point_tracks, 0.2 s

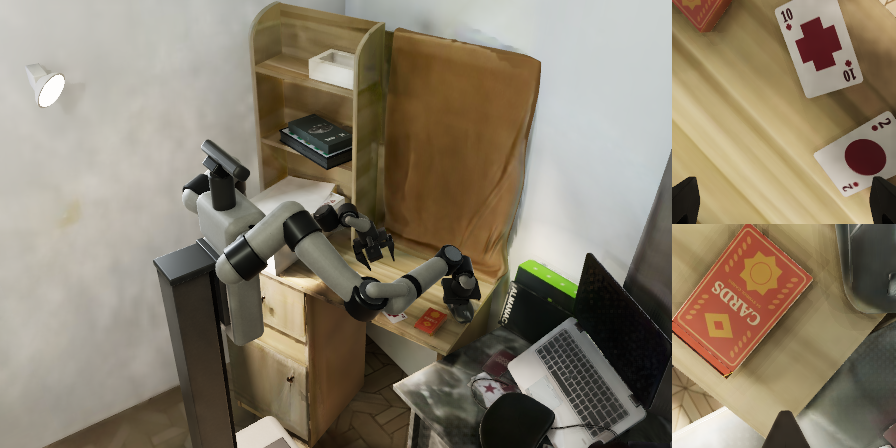R 333 230 1818, -12 60 79, 99 2 14, 0. L 134 114 1905, 39 80 45, -92 38 11, 72. Camera 1335, 0 -83 -56
0: (464.7, 282.2, 1.724)
1: (449.5, 304.6, 1.817)
2: (456.2, 304.6, 1.819)
10: (366.1, 230.1, 1.851)
11: (366.7, 267.9, 1.910)
12: (395.2, 256.4, 1.900)

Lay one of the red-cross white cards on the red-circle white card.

10: (379.0, 233.1, 1.829)
11: (372.6, 270.0, 1.893)
12: (401.5, 259.1, 1.901)
